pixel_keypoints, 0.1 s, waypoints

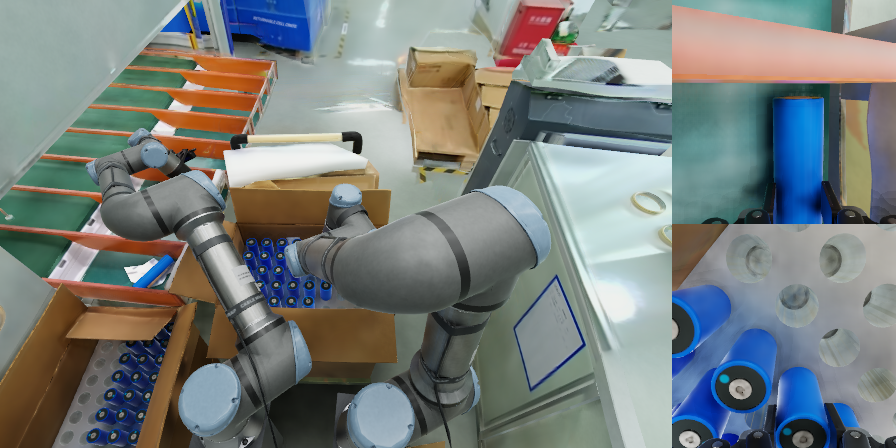R -27 146 1055, -17 70 70, 69 59 -42, 36. L -497 -106 1343, 50 58 65, 86 -25 -45, 33. Camera 1063, 3 -62 -79

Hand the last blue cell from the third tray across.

R498531494484560496498580493 L349429500375458505371460495
